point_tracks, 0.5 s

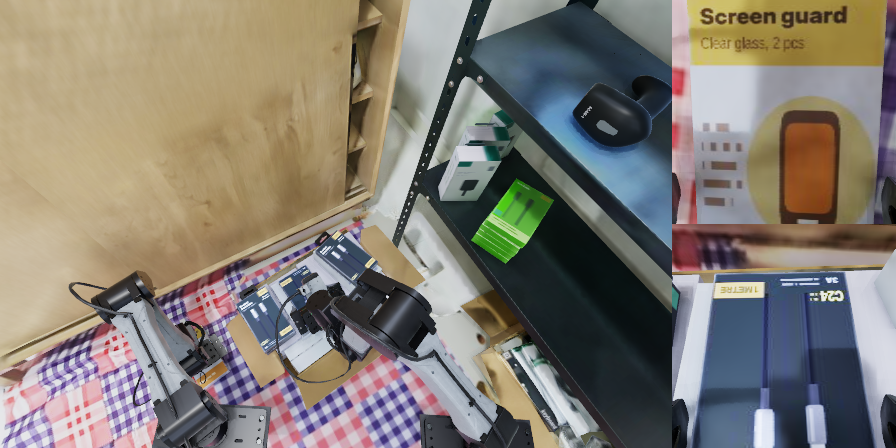R -65 197 1002, -44 -22 87, 82 -50 29, 97. L -398 393 1125, -23 28 93, 79 -51 35, 97. Camera 1226, 2 -49 -87
0: (330.8, 319.3, 0.897)
1: (292.0, 312.0, 0.985)
2: (329.7, 287.1, 1.019)
10: (195.9, 360.2, 1.014)
11: (218.2, 345.5, 1.146)
12: (181.7, 370.8, 1.105)

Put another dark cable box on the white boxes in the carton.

0: (350.3, 316.1, 0.851)
1: (307.3, 309.8, 0.937)
2: (345.9, 282.7, 0.972)
10: (186.5, 356.0, 0.945)
11: (212.7, 340.5, 1.077)
12: (172.5, 365.7, 1.039)
